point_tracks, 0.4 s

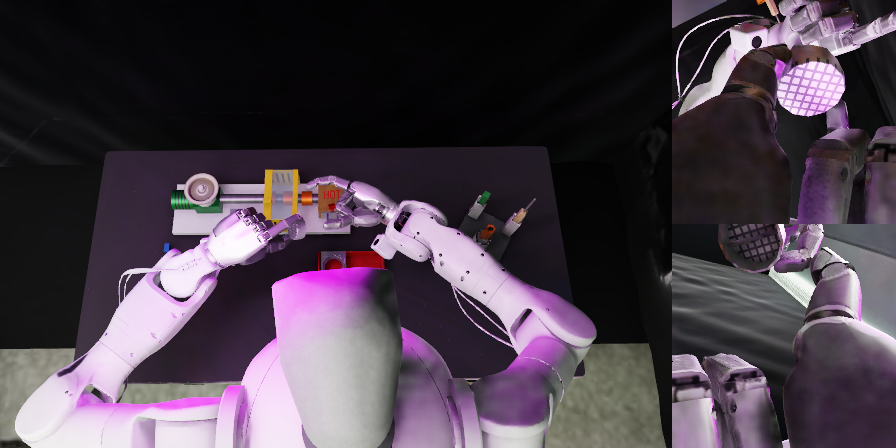R -34 -26 1082, -94 29 -19, 35 72 -60, 94, tips -64 -40 200, -64 -153 199, -28 -77 98, -6 -78 91, 12 -85 82. L -90 7 1062, 73 -28 62, 29 -69 -66, 43, tips -50 71 198, -50 125 198, -26 79 99, -6 81 93, 13 87 83. Camera 1262, 0 -35 -94
0: (373.6, 194.8, 1.105)
1: (310.6, 192.2, 1.117)
2: (328.8, 231.4, 1.048)
3: (-0.064, -0.040, 0.200)
4: (-0.064, -0.153, 0.199)
5: (-0.028, -0.077, 0.098)
6: (-0.006, -0.078, 0.091)
7: (0.012, -0.085, 0.082)
10: (240.8, 245.8, 0.987)
11: (295.0, 216.5, 1.041)
12: (287.5, 238.0, 1.082)
13: (-0.050, 0.071, 0.198)
14: (-0.050, 0.125, 0.198)
15: (-0.026, 0.079, 0.099)
16: (-0.006, 0.081, 0.093)
17: (0.013, 0.087, 0.083)

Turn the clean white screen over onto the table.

0: (370.9, 198.8, 1.097)
1: (307.5, 202.6, 1.108)
2: (330.1, 242.1, 1.044)
10: (240.7, 245.9, 0.987)
11: (294.0, 219.4, 1.046)
12: (288.4, 235.4, 1.077)
